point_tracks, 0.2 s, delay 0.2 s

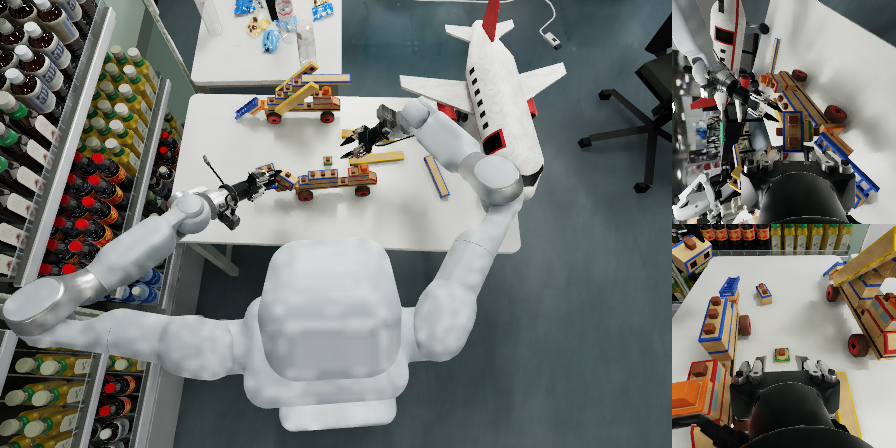R 22 -243 1279, -72 23 65, 3 -93 36, 48. L -173 -143 1144, 63 -39 68, -36 63 69, 31. Camera 1216, -1 -32 -95
0: (370.8, 137.3, 1.200)
1: (342.5, 159.9, 1.267)
2: (342.9, 142.4, 1.291)
10: (246.3, 189.1, 1.063)
11: (275.8, 181.9, 1.162)
12: (280.1, 169.6, 1.127)

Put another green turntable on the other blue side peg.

0: (368.0, 138.8, 1.217)
1: (341.1, 161.9, 1.285)
2: (340.7, 144.2, 1.308)
10: (246.4, 189.1, 1.063)
11: (277.1, 178.2, 1.151)
12: (278.8, 173.4, 1.137)
